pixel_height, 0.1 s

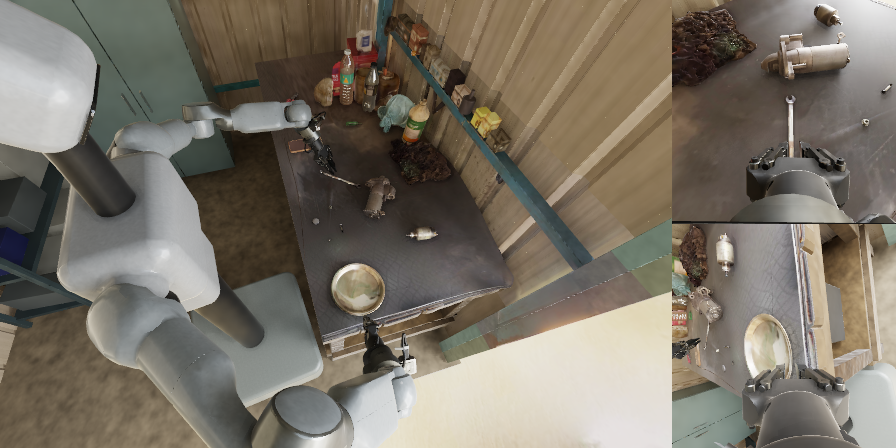R 93 948 248, -11 70 70, 11 71 -69, 20. L -10 951 890, 50 83 -25, -45 0 -89, 21. Camera 995, 0 84 54, 100 0 0

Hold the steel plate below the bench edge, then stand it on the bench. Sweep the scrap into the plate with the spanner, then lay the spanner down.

R365320047500500500499 L334171044500500500500
